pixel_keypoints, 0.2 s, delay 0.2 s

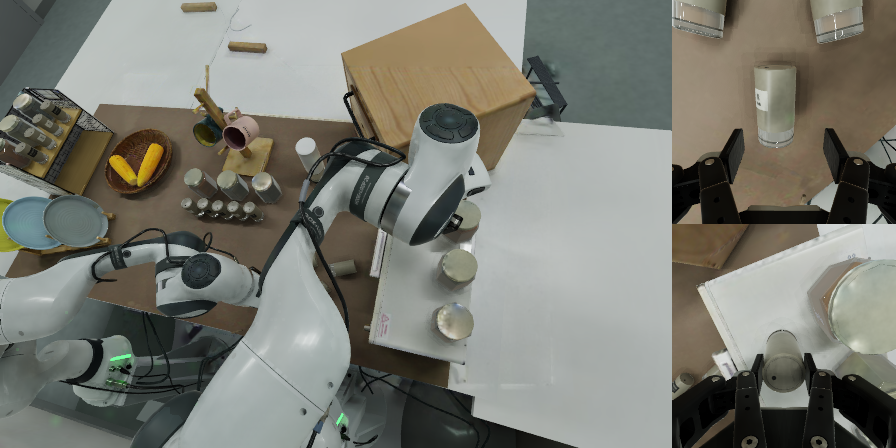R 191 1 692, 17 36 92, 83 45 -33, 40. L -186 209 896, 18 35 92, 42 82 -40, 68. Camera 936, -17 -35 -92

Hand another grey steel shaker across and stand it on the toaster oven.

R593466501584498492592503510 L419597504442630502431585505
